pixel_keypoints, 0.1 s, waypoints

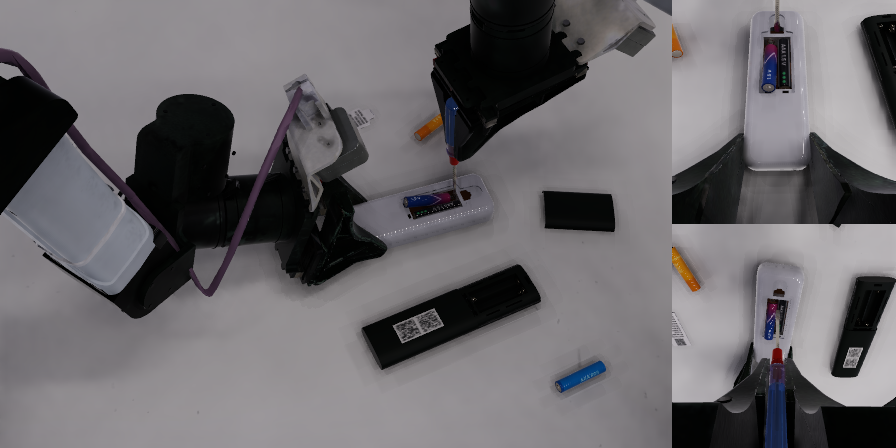R 109 -72 740, 14 47 87, 41 77 -48, 13. L 27 -2 803, 92 -9 39, 30 80 -52, 46. Camera 696, 0 -53 -85

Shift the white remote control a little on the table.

R630236501626361497637388506 L399517503537537505516457502
